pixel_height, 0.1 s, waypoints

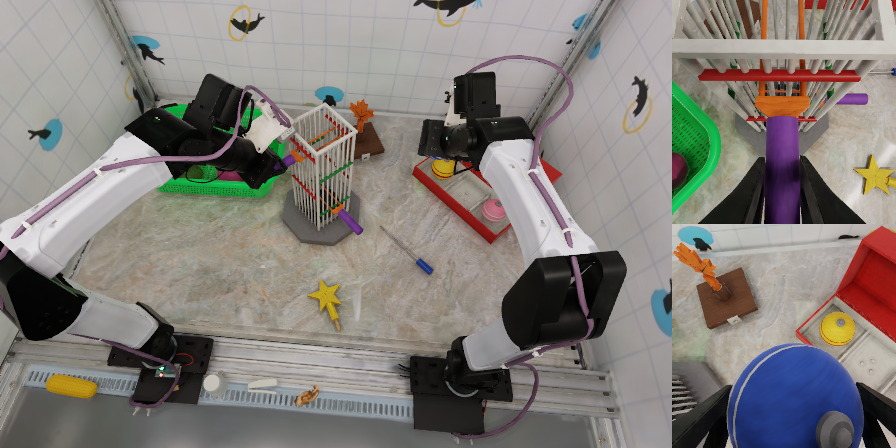R 228 581 554, -3 75 66, 99 10 -7, 68. L -96 564 472, 51 75 42, 64 0 -77, 18. Camera 829, 2 85 52, 100 -2 0

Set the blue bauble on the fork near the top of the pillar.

R397114358523442508499 L278166265500499501483
